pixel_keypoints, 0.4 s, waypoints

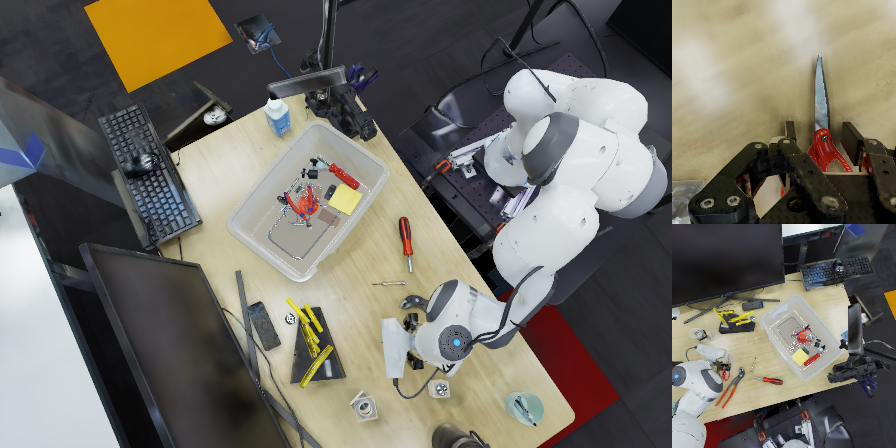R 188 312 1199, -13 25 96, -6 -97 24, 45. Camera 1252, 0 -28 -96

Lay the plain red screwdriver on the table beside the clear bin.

R587670448573687454571653452
